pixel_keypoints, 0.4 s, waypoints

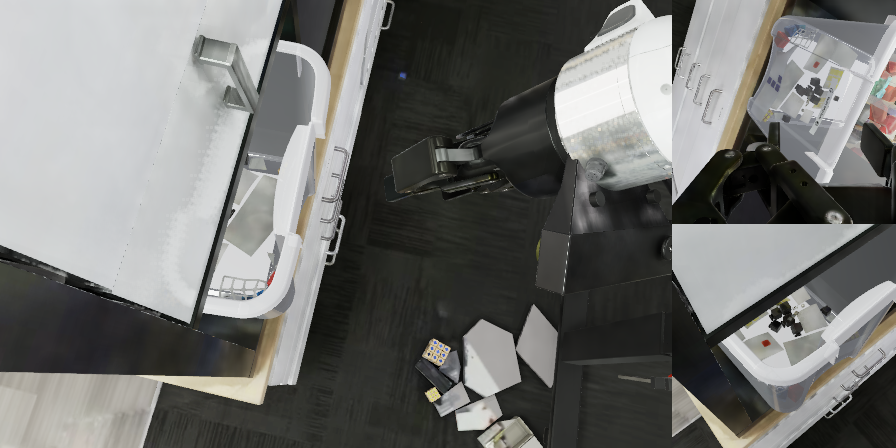R 76 -32 492, -52 19 83, -84 4 -54, 62. Camera 811, 0 -27 -96

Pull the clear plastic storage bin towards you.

R620353552552423531487384537
